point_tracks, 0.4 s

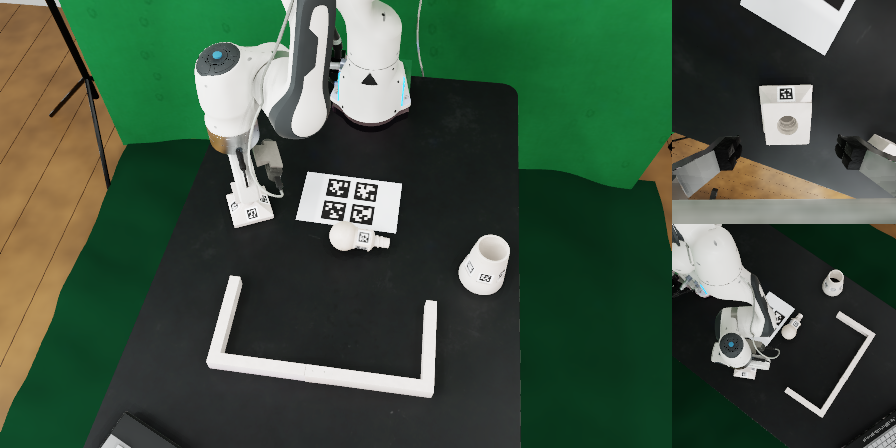R -181 -94 1072, 0 56 83, 29 79 -54, 79. Camera 941, 0 -56 -83
0: (233.8, 132.6, 0.973)
1: (238.4, 157.1, 1.099)
2: (248.4, 195.1, 1.045)

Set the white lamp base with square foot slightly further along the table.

0: (236.5, 148.1, 1.005)
1: (240.4, 170.9, 1.130)
2: (250.5, 206.4, 1.080)
